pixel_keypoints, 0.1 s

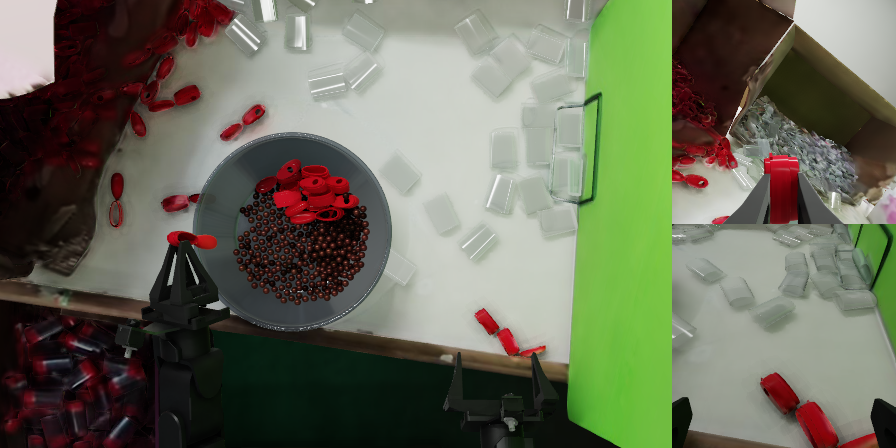R 222 190 1211, 1 -90 43, 100 0 -2, 100. L -197 33 1108, -5 -98 -18, 79 7 -61, 14. Camera 1298, 0 -6 -100

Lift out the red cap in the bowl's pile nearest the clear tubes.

R666836498617704498701704498 L357676502346542505334542504
